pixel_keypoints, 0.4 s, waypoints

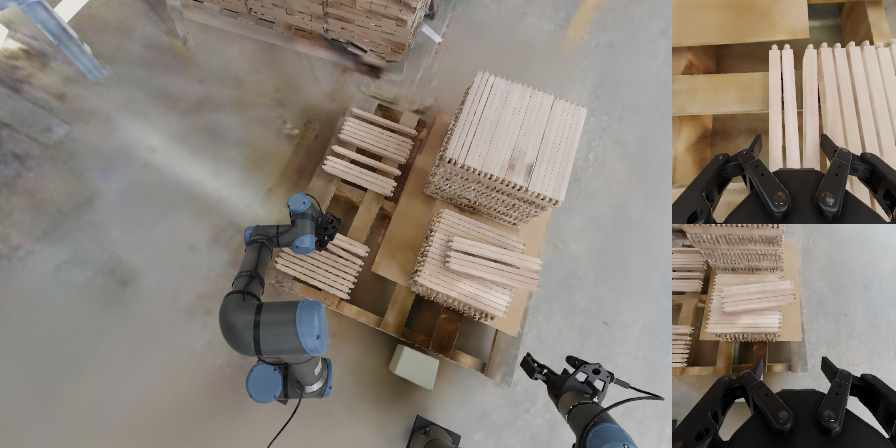R 537 359 862, 21 -12 97, 91 38 -15, 87. L -19 60 1347, 34 42 84, -44 86 -26, 87. Camera 1439, 0 -29 -96

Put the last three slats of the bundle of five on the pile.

R728749500685693500729722499 L485504503493531508498514497
